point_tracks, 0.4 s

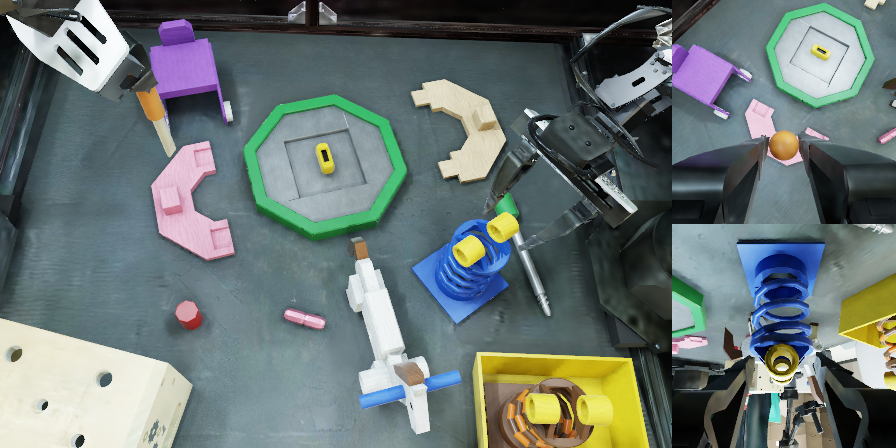R 195 2 643, -60 67 43, 58 74 -34, 50. L -188 -143 535, 33 9 94, 69 66 -30, 19. Camera 699, 5 -44 -90
0: (591.6, 148.1, 0.591)
1: (486.9, 203.1, 0.655)
2: (529.4, 248.7, 0.631)
10: (31.9, 17.9, 0.422)
11: (149.6, 84.4, 0.529)
12: (125.3, 60.7, 0.541)

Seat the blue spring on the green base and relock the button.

0: (591.2, 148.1, 0.591)
1: (501.5, 219.1, 0.647)
2: (513.6, 232.1, 0.640)
10: (31.5, 17.8, 0.422)
11: (143.5, 78.4, 0.532)
12: (131.1, 66.3, 0.538)
